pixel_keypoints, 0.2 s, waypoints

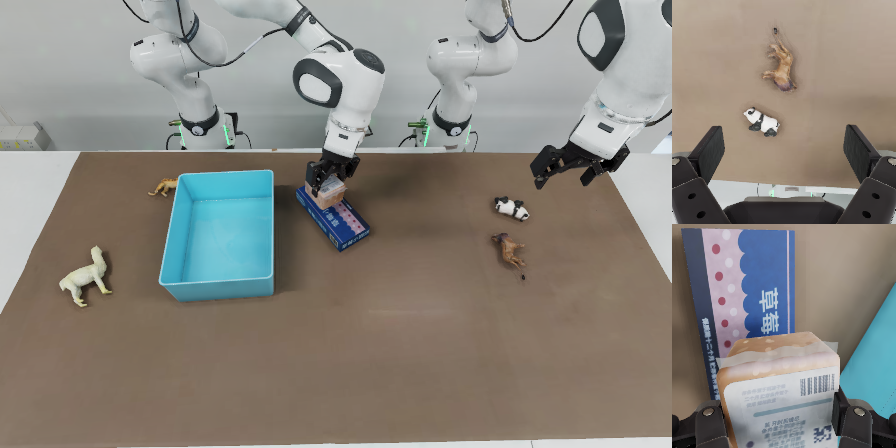R -27 -85 1004, -26 68 69, -79 26 -55, 62. L 435 -77 776, 2 51 86, -100 6 -2, 88. Camera 873, 3 -59 -81

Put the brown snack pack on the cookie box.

R508403524502455511489461532
